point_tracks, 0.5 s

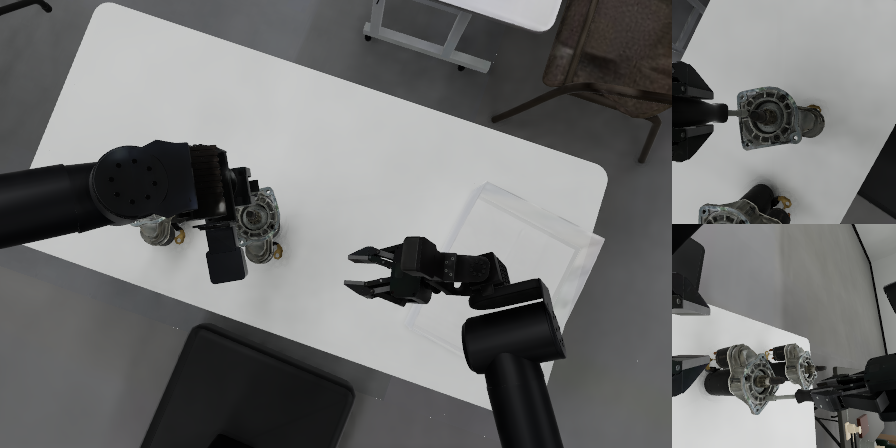R 32 77 867, -86 0 51, 16 -95 27, 35. L -156 -50 867, 5 -2 100, -99 16 5, 23. Camera 1156, 0 -10 -99
0: (426.8, 275.4, 0.806)
1: (353.6, 288.4, 0.860)
2: (358.7, 255.3, 0.874)
10: (219.8, 189.8, 0.747)
11: (226.2, 194.9, 0.868)
12: (252.3, 190.7, 0.866)

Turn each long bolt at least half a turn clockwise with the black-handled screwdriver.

0: (426.6, 275.4, 0.806)
1: (353.5, 288.5, 0.860)
2: (358.6, 255.2, 0.875)
10: (215.8, 195.4, 0.750)
11: (232.4, 194.4, 0.870)
12: (244.3, 197.1, 0.869)
